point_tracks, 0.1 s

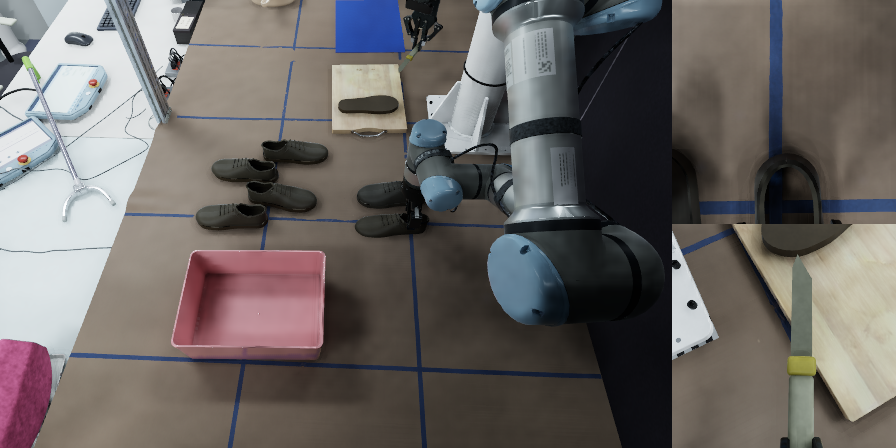R 277 -604 1552, -12 74 67, -87 -40 29, 18. L 200 -16 1222, 1 57 82, -4 82 -57, 58. Camera 1031, -1 -57 -82
0: (426.2, 9.5, 1.472)
1: (422.4, 48.1, 1.547)
2: (412.3, 44.9, 1.557)
10: (416.8, 189.6, 1.123)
11: (411.3, 230.0, 1.200)
12: (409.8, 206.4, 1.244)

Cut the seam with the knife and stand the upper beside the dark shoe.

0: (426.2, 9.5, 1.472)
1: (420.1, 47.4, 1.549)
2: (414.6, 45.6, 1.555)
10: (417.8, 183.1, 1.103)
11: (412.2, 224.5, 1.179)
12: (410.6, 200.8, 1.223)
